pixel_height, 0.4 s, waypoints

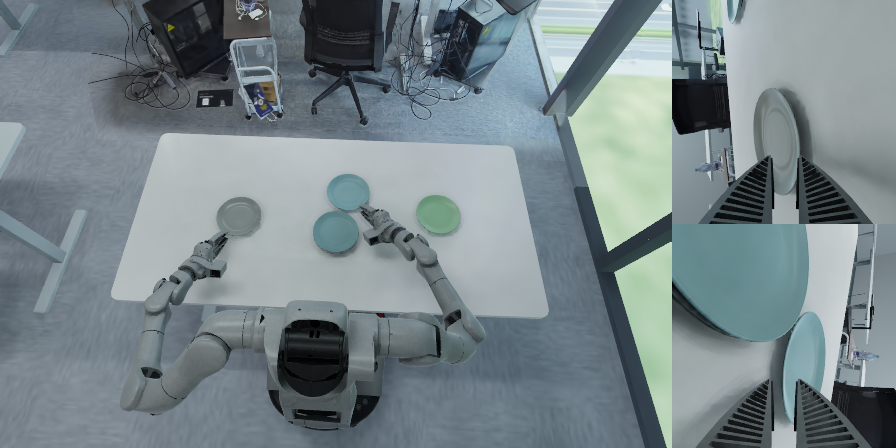R 125 1381 784, -46 50 73, -27 -87 42, 23. L -421 1358 648, 27 50 82, -15 87 -47, 25. Camera 1416, 1 89 46, 100 -1 0

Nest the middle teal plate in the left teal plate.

R360206025501500501499 L224237058500500500499
